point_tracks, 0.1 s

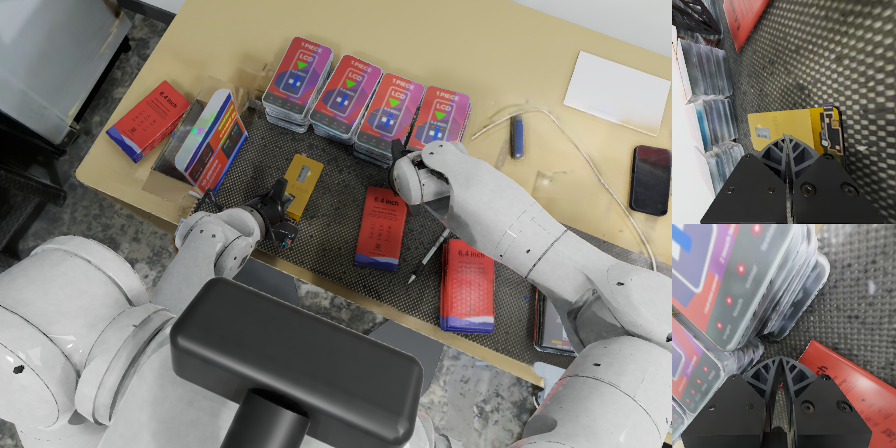R 118 -91 886, -9 -6 99, 28 96 9, 0. L -98 -54 888, 36 -34 87, -43 77 48, 0. Camera 871, 0 -23 -97
0: (406.6, 178.3, 0.766)
1: (390.8, 176.1, 0.885)
2: (393.3, 185.3, 0.886)
10: (259.7, 216.9, 0.784)
11: (287.6, 202.3, 0.893)
12: (291.1, 194.7, 0.883)

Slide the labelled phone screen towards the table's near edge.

0: (405.3, 180.7, 0.779)
1: (389.9, 178.5, 0.898)
2: (392.4, 187.6, 0.899)
10: (260.0, 217.8, 0.791)
11: (287.5, 203.2, 0.900)
12: (291.1, 195.7, 0.891)
